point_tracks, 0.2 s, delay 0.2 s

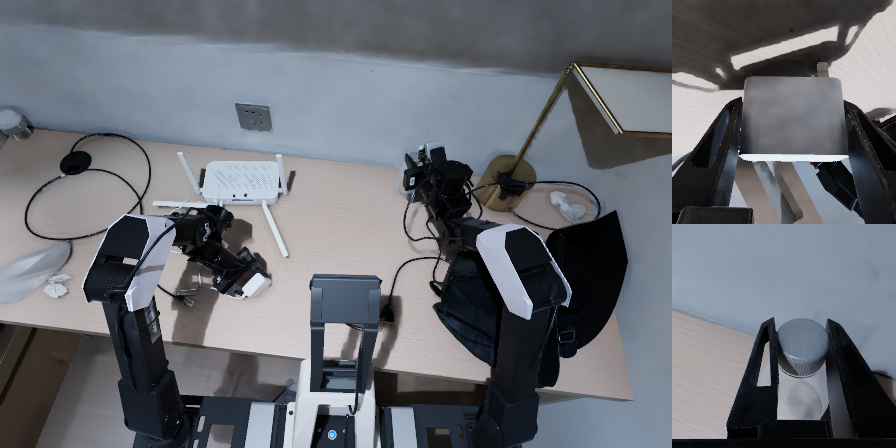R 186 -159 946, -24 -72 65, 97 -21 13, 29. L -190 140 939, 52 53 67, 69 -72 5, 55. Camera 926, 2 -48 -88
0: (435.3, 190.2, 0.867)
1: (405.0, 158.6, 0.942)
2: (424.7, 154.8, 0.949)
10: (218.4, 259.4, 0.859)
11: (266.1, 271.9, 0.941)
12: (243.7, 295.5, 0.937)

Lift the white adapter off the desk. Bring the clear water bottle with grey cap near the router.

0: (441.5, 178.3, 0.825)
1: (412.3, 145.5, 0.902)
2: (427.1, 142.7, 0.906)
10: (212.7, 250.2, 0.816)
11: (261.0, 265.7, 0.899)
12: (242.8, 284.9, 0.897)
